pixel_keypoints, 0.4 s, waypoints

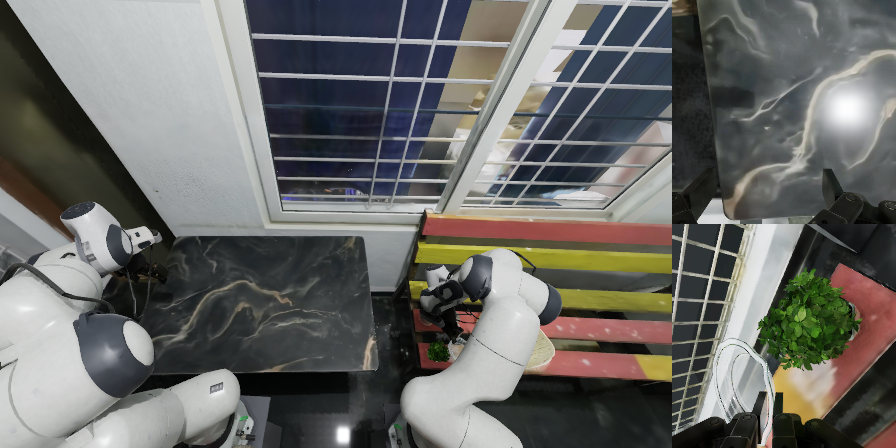R 506 501 1174, 30 93 22, -41 -9 91, 10. L -614 191 903, -2 64 77, 100 4 0, 87. Camera 1081, 3 -64 -77

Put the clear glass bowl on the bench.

R611644539619679546616676535 L297557500334586500299584500
